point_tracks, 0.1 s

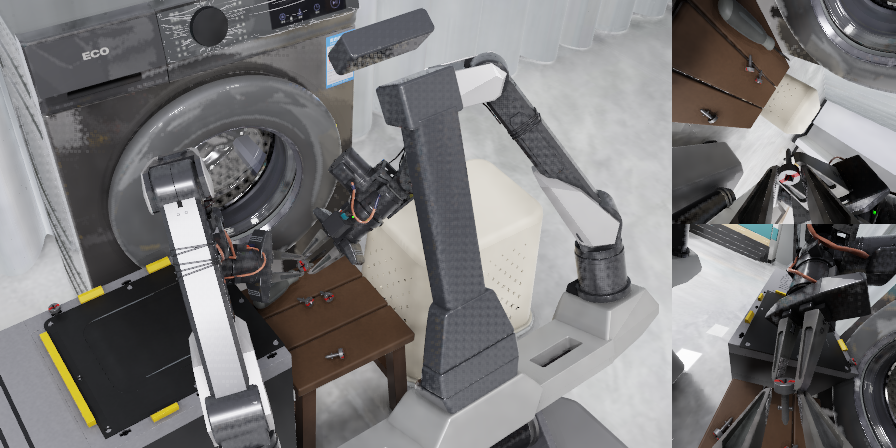R -46 69 1412, -71 65 27, -57 -76 32, 19. L -65 72 1398, 79 2 61, 4 -100 -2, 17. Camera 1467, 0 -74 -67
0: (359.4, 218.5, 1.379)
1: (316.1, 272.0, 1.406)
2: (303.7, 254.8, 1.418)
10: (238.2, 266.4, 1.325)
11: (299.0, 255.0, 1.398)
12: (298.1, 276.3, 1.398)

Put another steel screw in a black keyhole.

0: (364.9, 213.3, 1.376)
1: (321.3, 266.7, 1.403)
2: (308.8, 249.5, 1.415)
10: (229.6, 264.3, 1.308)
11: (290.3, 257.6, 1.383)
12: (290.1, 269.4, 1.383)
